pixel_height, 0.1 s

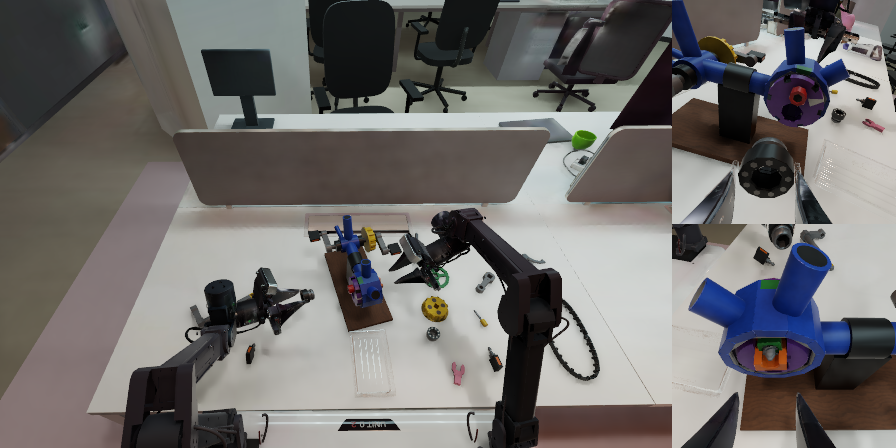R 159 720 474, -83 52 -22, -26 -1 96, 35. L -89 725 412, 90 17 41, 44 -20 -88, 34. Camera 890, 0 74 67, 100 0 0

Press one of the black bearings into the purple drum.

R397275171500500500501 L309301159491509483466
